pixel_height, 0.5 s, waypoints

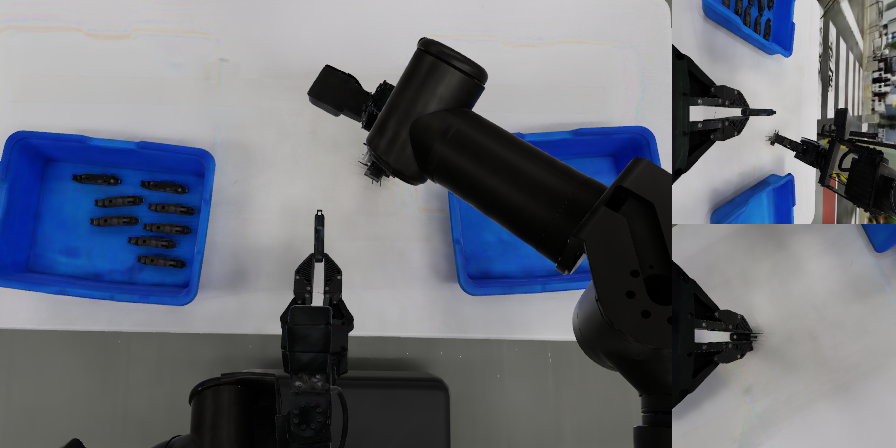R 69 828 216, -8 100 2, 49 2 87, 13. L -22 736 49, 1 61 79, 100 -1 -1, 13. Camera 851, 0 99 14, 100 0 0

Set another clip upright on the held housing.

R352170105502561502487 L319266115500500500487
